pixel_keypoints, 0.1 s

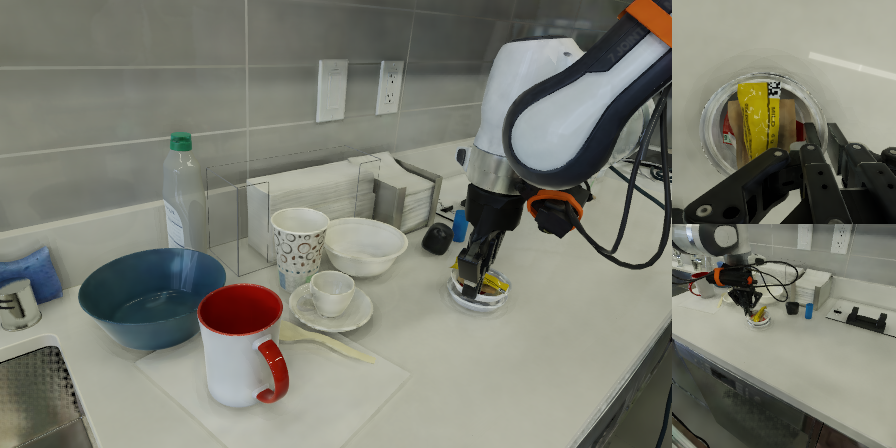R 205 95 642, -6 88 47, -59 35 -73, 9. Camera 395, 8 -89 -44

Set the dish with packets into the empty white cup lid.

R652488503637590497632599508
